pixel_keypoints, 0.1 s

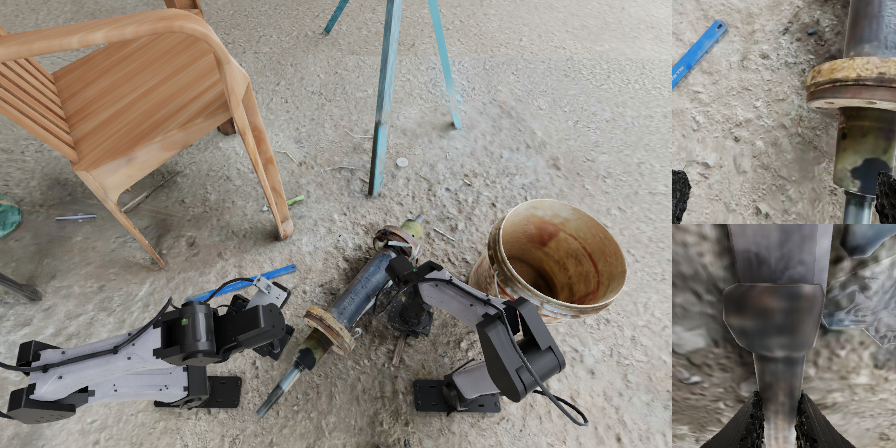R 174 285 926, -8 71 70, 93 30 -20, 18. L -137 203 757, 26 6 96, 86 45 -26, 93. Camera 954, 0 -52 -85

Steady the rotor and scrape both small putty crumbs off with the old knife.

R577629499556661500579673495 L407662500459664499414621501
